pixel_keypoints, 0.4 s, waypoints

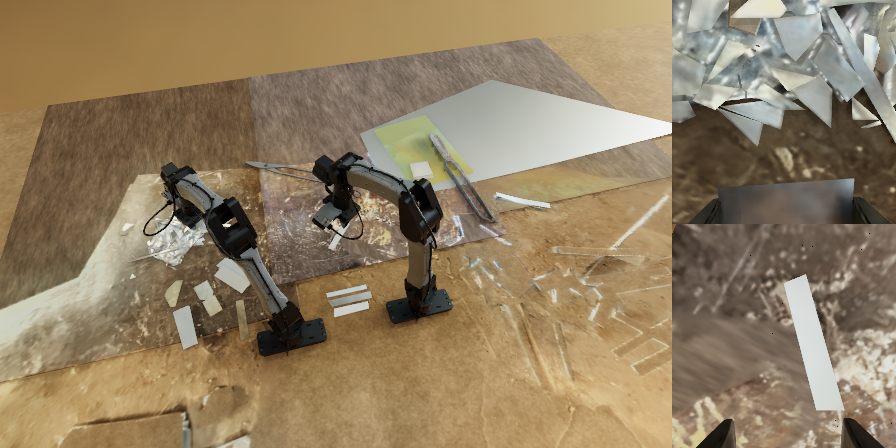R 12 -9 1243, -6 59 80, -74 -56 36, 40. L -457 -5 1290, -14 48 87, 58 -67 46, 45. Camera 1130, 0 -60 -80

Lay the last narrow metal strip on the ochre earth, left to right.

R504451533512495530494481529 L341475511354496508341513511
